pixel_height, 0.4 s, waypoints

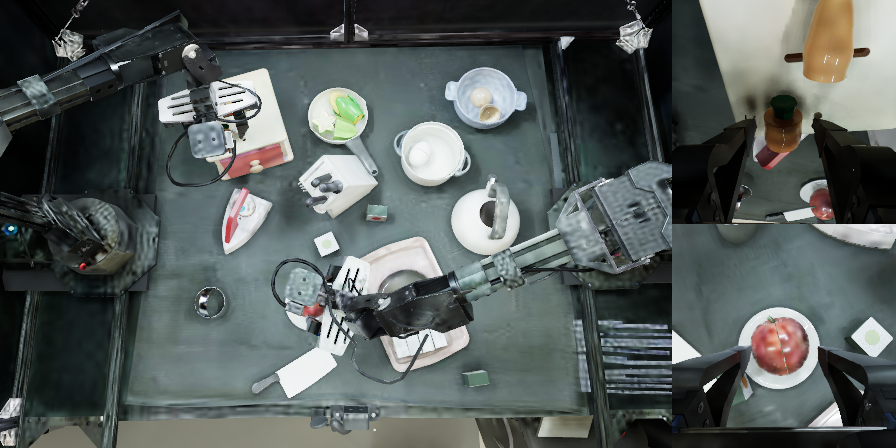R -41 861 79, -51 84 19, 32 -1 95, 61. L -202 794 355, 4 98 -20, 98 0 22, 45. Camera 925, -1 97 24, 100 1 0

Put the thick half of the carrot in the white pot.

R346292094497488493494 L224138129499501501478
